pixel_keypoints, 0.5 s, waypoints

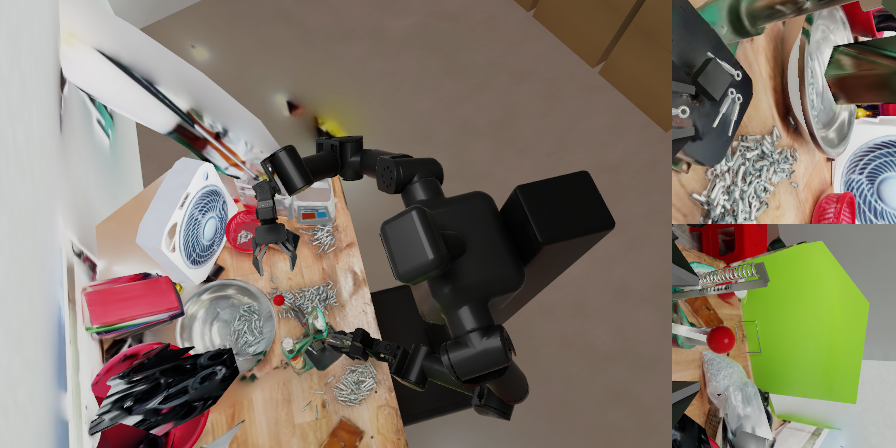R -152 122 1353, 15 99 -5, -99 15 -7, 70. L -4 377 1700, -85 -6 53, 31 -86 41, 25. Camera 1753, 0 -42 -91

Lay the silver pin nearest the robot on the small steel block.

R435502500 L530684502499669499497678505
